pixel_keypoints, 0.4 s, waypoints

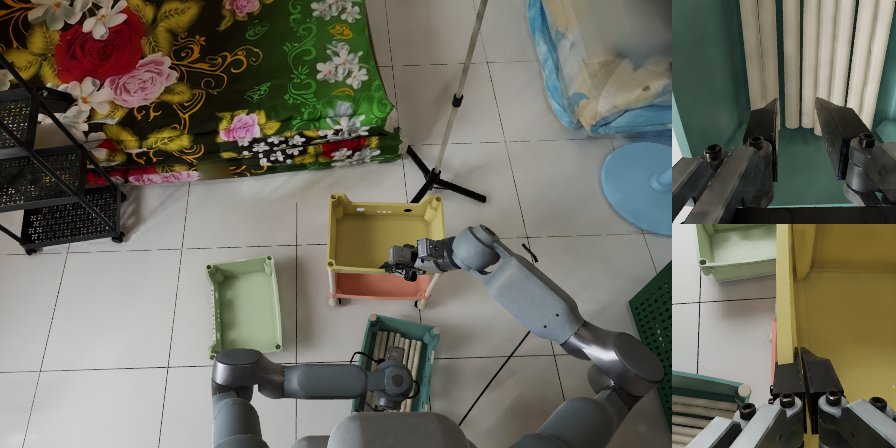R 118 119 1233, -62 23 75, 3 -95 31, 3. L 138 475 1345, 2 39 92, 98 19 -11, 24. Camera 1532, -2 -42 -91

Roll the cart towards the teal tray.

R570556501536571502536562500 L550749514553756512541752512
